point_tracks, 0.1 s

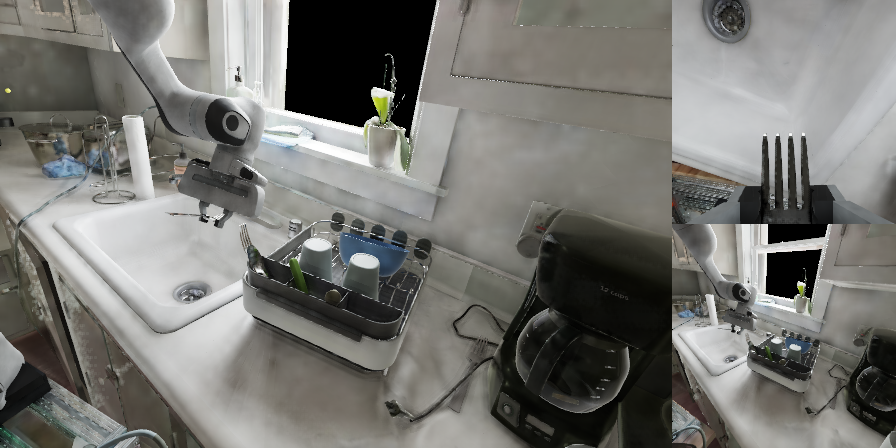R -288 -9 759, -33 95 -2, 94 32 -16, 26. Camera 496, 12 -90 -43
0: (229.1, 171.5, 0.761)
1: (203.3, 217.2, 0.762)
2: (220.6, 223.4, 0.755)

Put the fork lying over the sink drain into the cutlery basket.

0: (230.8, 158.4, 0.722)
1: (210.0, 209.9, 0.710)
2: (227.6, 212.4, 0.699)
